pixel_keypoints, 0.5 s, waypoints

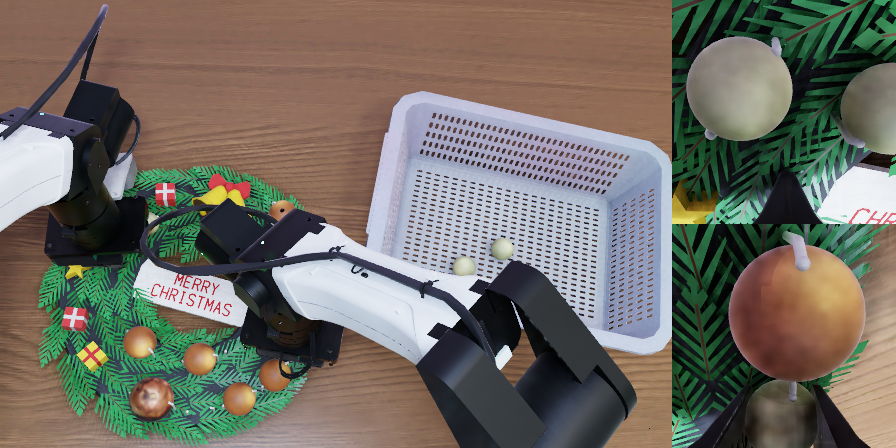R -42 140 811, 1 44 90, 98 18 -9, 26. L -255 40 835, -1 45 90, 100 -5 4, 0. Camera 833, 11 -40 -91

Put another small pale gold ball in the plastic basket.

R544528312513597339554609341 L253492514292559513275560513
